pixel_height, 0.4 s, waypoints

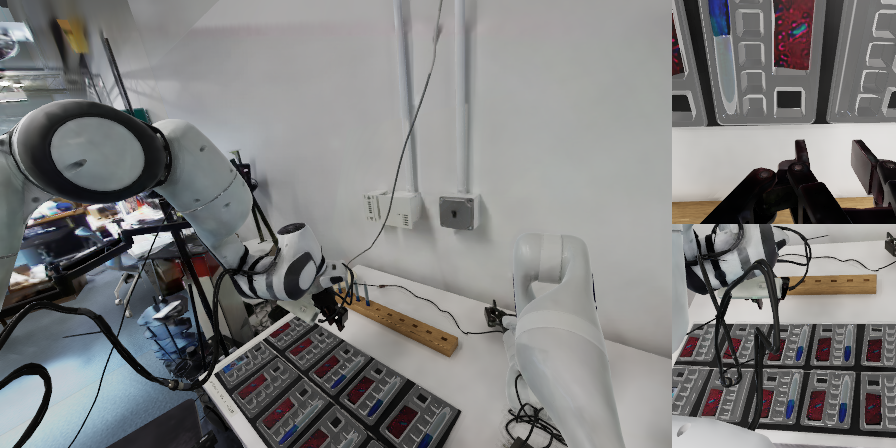R -87 542 650, 15 97 17, -71 -1 71, 37. Camera 644, -5 34 94, 99 16 0

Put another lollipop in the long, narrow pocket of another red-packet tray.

R356304073541499458500
